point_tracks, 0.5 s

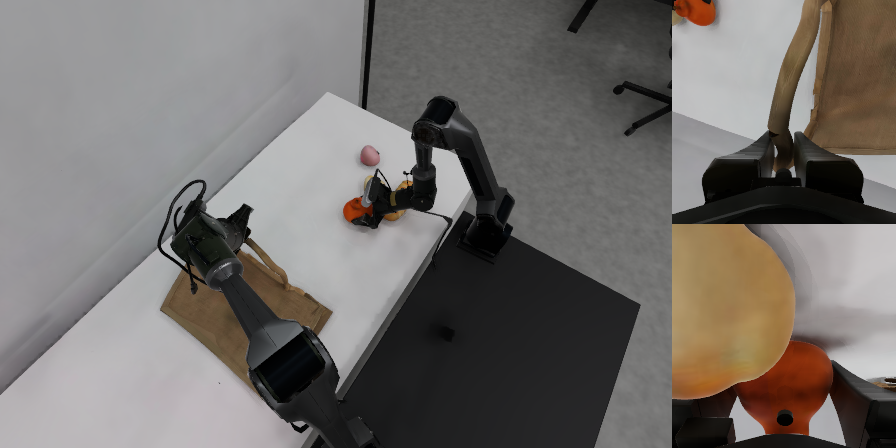R 70 -41 1179, -73 16 67, -26 83 -49, 74. L -207 28 844, 4 3 100, -54 84 -1, 16. Camera 1021, 0 -51 -86
0: (392.5, 202.5, 1.099)
1: (363.0, 197.7, 1.202)
2: (355.6, 223.3, 1.156)
10: (220.4, 236.9, 0.724)
11: (234.6, 244.0, 0.844)
12: (243.6, 229.9, 0.844)

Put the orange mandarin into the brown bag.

0: (390.1, 196.9, 1.067)
1: (357.5, 195.2, 1.163)
2: (352.5, 220.1, 1.117)
10: (220.5, 237.0, 0.724)
11: (235.3, 243.1, 0.844)
12: (243.0, 230.9, 0.844)
